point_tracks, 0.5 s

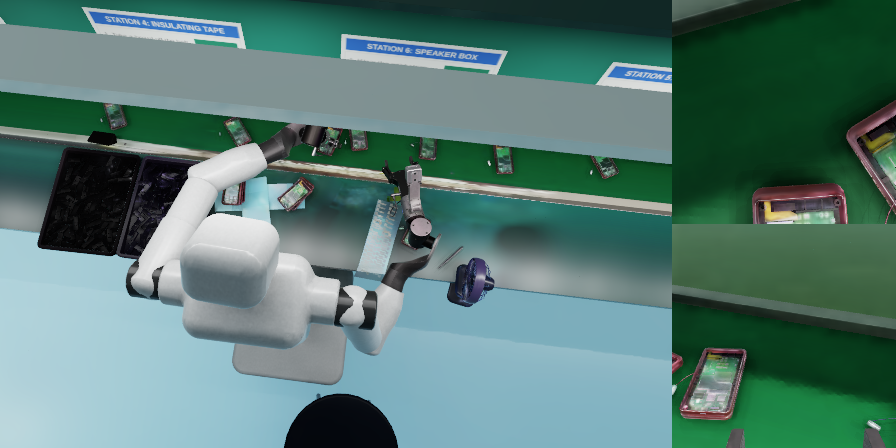R 197 -190 1311, -15 -86 49, 99 -16 3, 71. L -26 -280 1435, 14 -10 99, 93 35 -10, 58. Camera 1336, -1 -23 -97
0: (408.1, 194.8, 1.252)
1: (384.8, 165.4, 1.310)
2: (413.4, 160.9, 1.312)
10: (322.3, 138.3, 1.317)
11: (339.0, 145.7, 1.431)
12: (317.6, 138.0, 1.439)

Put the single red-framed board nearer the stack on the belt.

10: (322.4, 138.5, 1.316)
11: (340.8, 146.5, 1.430)
12: (316.1, 137.6, 1.439)
